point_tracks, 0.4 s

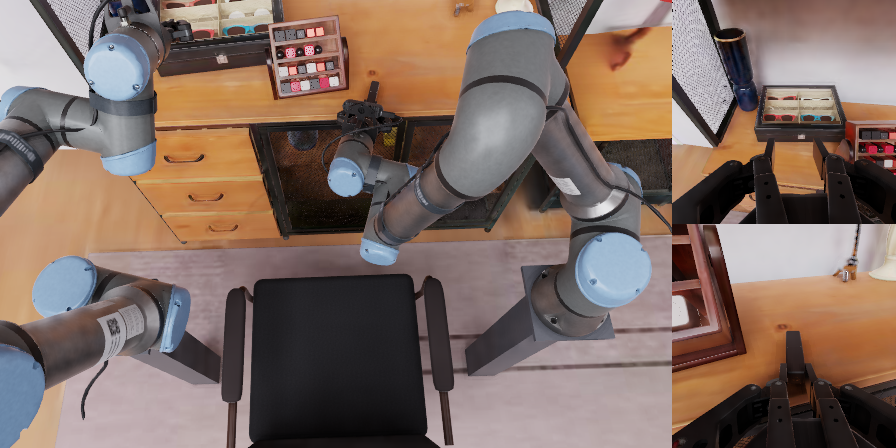R 83 -289 1285, 21 -65 73, 98 20 -10, 20. L -314 -349 930, -11 -50 86, 99 -14 4, 40. Camera 1078, -2 -40 -91
0: (361.2, 132.1, 1.198)
1: (361.7, 105.0, 1.287)
2: (377.6, 107.8, 1.283)
10: (146.0, 41.4, 0.827)
11: (176.7, 25.5, 0.932)
12: (142.7, 29.8, 0.929)

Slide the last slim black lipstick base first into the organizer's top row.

0: (362.9, 124.0, 1.156)
1: (366.2, 100.6, 1.250)
2: (374.5, 101.7, 1.248)
10: (146.0, 41.3, 0.827)
11: (176.6, 25.6, 0.932)
12: (143.0, 29.8, 0.929)
